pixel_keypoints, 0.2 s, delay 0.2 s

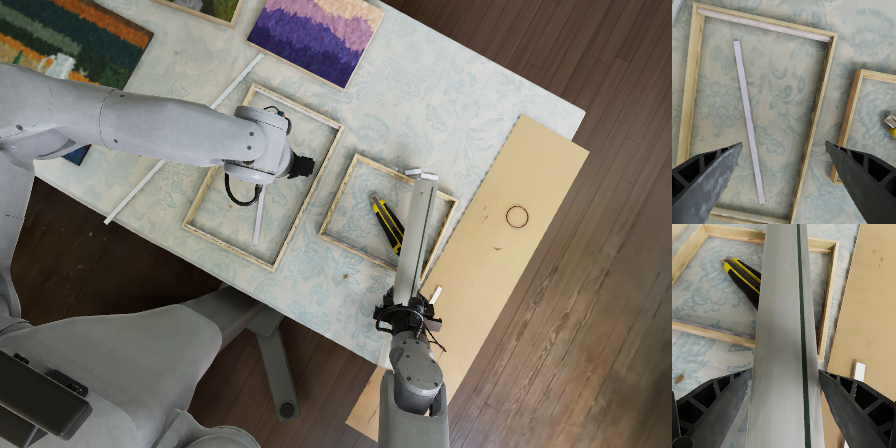R 157 154 889, 10 -51 85, 98 20 0, 54. L -108 -117 814, 2 -4 100, 97 23 -1, 75. Camera 960, 0 -5 -100

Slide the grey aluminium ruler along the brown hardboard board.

R593692499585627499598634499 L438405501469423501427409501
